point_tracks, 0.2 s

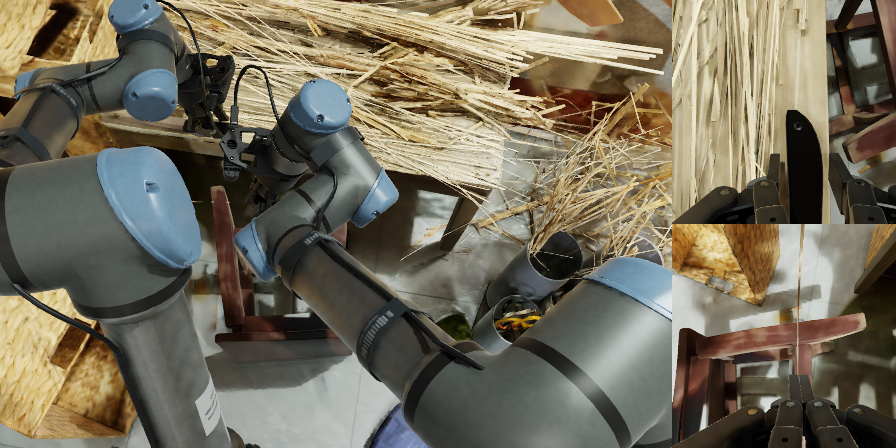R -143 -44 1011, -42 36 84, -4 -93 38, 1. L -228 -192 1143, 25 41 88, -19 91 -37, 35. Camera 1010, 0 -37 -93
0: (276.2, 168.5, 0.911)
1: (253.1, 204.4, 1.007)
2: (253.3, 193.2, 1.015)
10: (190.6, 87.9, 1.037)
11: (215.6, 137.6, 1.132)
12: (223.1, 113.6, 1.153)

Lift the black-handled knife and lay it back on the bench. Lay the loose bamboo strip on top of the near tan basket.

0: (276.3, 168.6, 0.911)
1: (253.2, 204.0, 1.008)
2: (253.4, 193.5, 1.015)
10: (190.7, 86.8, 1.033)
11: (215.3, 137.7, 1.128)
12: (223.5, 111.8, 1.150)
